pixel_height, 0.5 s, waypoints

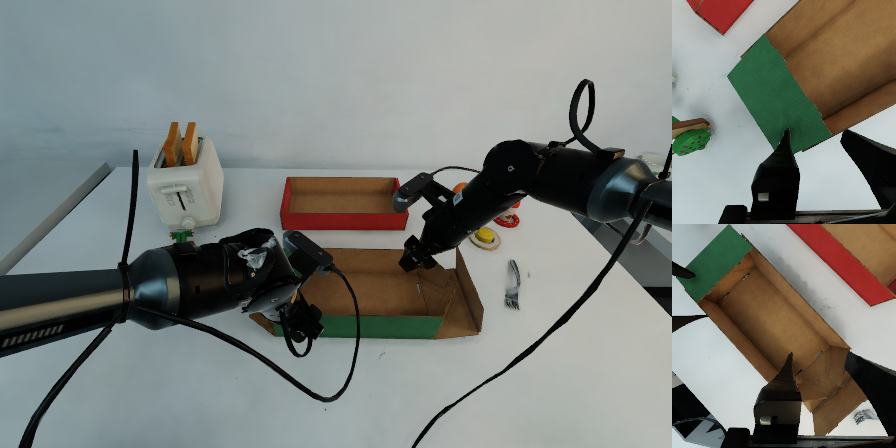R 150 371 331, -28 93 23, 69 3 73, 66. L -73 425 248, -3 94 35, 80 23 -56, 66. Camera 512, 1 68 73, 100 -2 0

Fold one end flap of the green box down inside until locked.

R468265144502590515533 L287313082499501501499
